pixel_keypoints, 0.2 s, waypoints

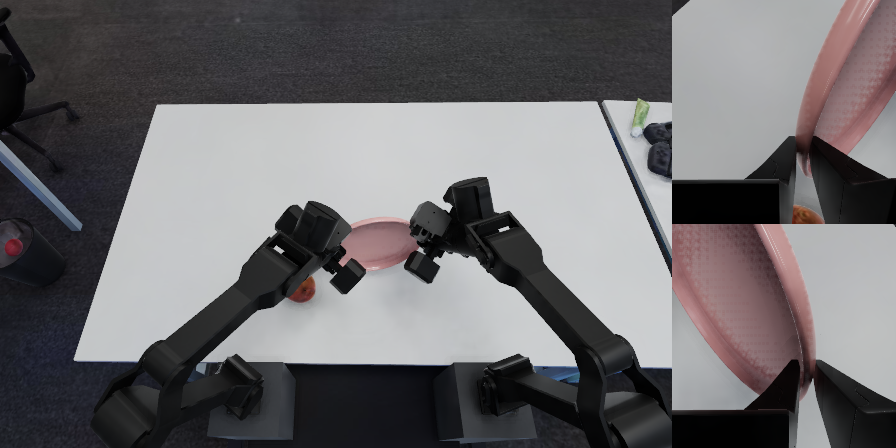R 169 14 818, -41 -9 91, 52 -84 16, 6. L -9 35 810, 31 -18 93, 72 68 -11, 6. Camera 923, -2 -49 -87

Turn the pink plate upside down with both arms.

R623537504580517500585505496 L475566505499533501492523497
